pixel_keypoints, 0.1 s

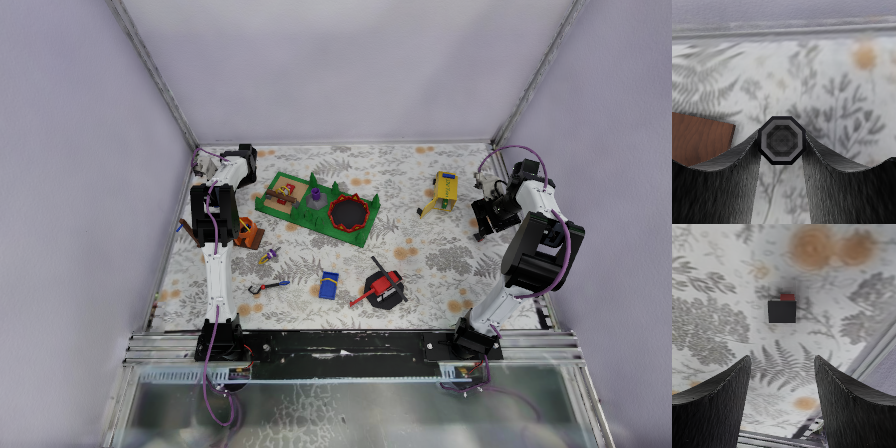R 463 19 1003, -8 29 95, 94 -30 16, 56. L -410 -87 1117, -87 24 43, 3 -85 53, 32. Camera 965, -2 -51 -86

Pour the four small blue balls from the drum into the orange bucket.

R675491500642514501662505499 L407450514383462508381470523
